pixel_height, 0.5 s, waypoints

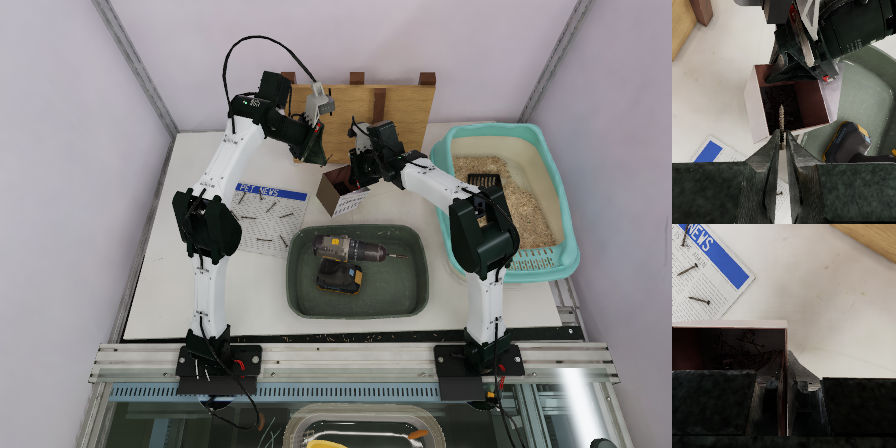R 18 827 635, -56 65 52, 80 26 54, 3. L -54 718 617, 77 62 15, 41 -29 -87, 5. Camera 949, -3 86 51, 100 3 0

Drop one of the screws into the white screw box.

R352179122500500500497 L327158238502504494495
